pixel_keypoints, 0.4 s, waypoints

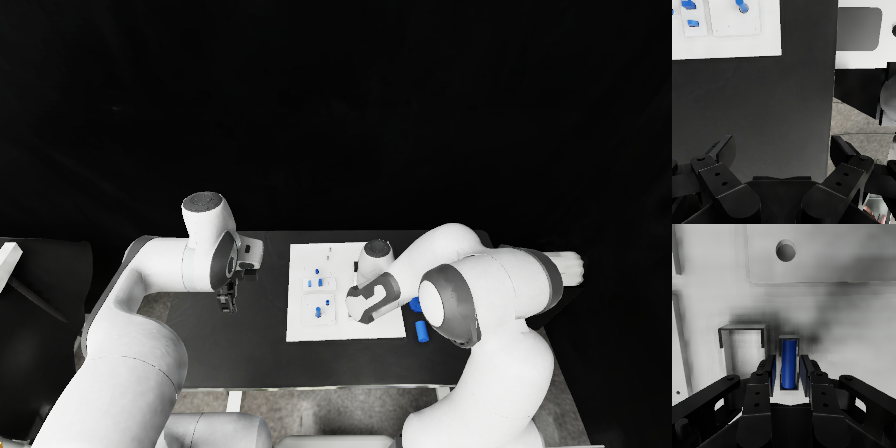R 101 274 1157, -2 65 76, 100 -2 4, 23. L -251 175 878, -3 66 75, 1 75 -66, 85. Camera 1093, 2 -65 -76

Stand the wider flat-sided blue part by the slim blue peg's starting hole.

R535590480526619481536618481
